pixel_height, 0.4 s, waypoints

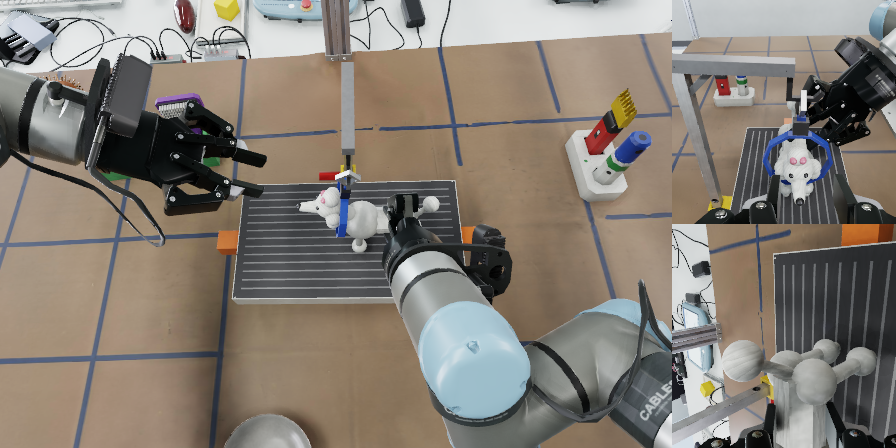R 46 564 251, -13 70 70, 0 70 -71, 36. L -122 436 261, 86 50 -2, -2 -1 -100, 40. Camera 813, -5 91 41, 100 6 0

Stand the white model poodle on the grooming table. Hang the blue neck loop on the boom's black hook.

R392224246500500500528 L254175376500500500501
